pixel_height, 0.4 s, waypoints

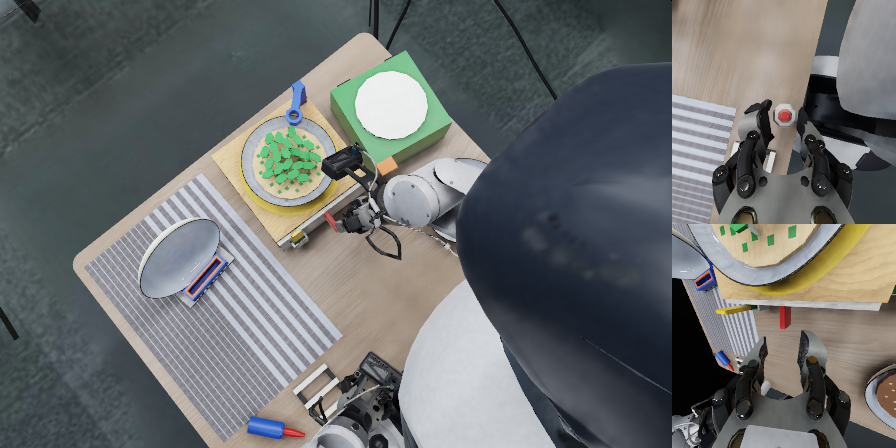R 23 1026 217, -50 87 0, 72 42 55, 43. L 81 1070 -61, 40 70 58, 82 0 -57, 32. Camera 1134, 0 98 20, 100 0 0

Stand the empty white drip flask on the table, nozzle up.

R348221108500500500499 L380374057500500500468
